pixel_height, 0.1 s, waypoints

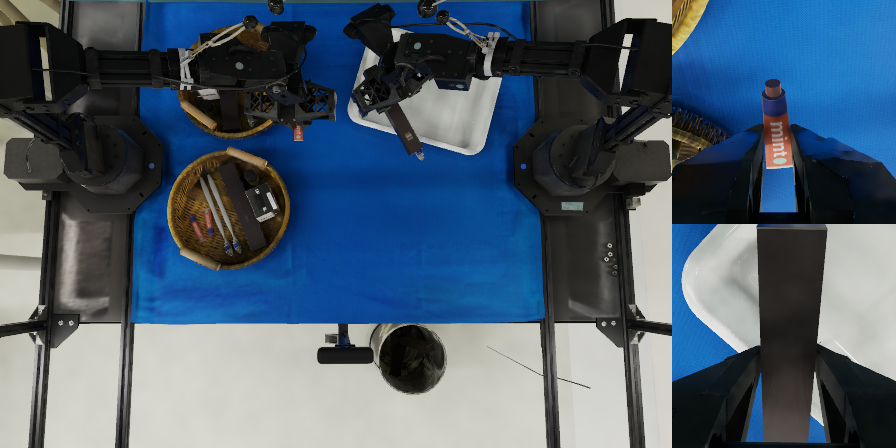R 104 857 347, -5 100 7, 87 0 50, 26. L -66 831 292, 10 99 0, 99 -10 -4, 13. Camera 958, 1 99 12, 100 -1 0

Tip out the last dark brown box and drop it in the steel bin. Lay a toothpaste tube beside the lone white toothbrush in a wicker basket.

R377103100503515501474 L283104118499498501487
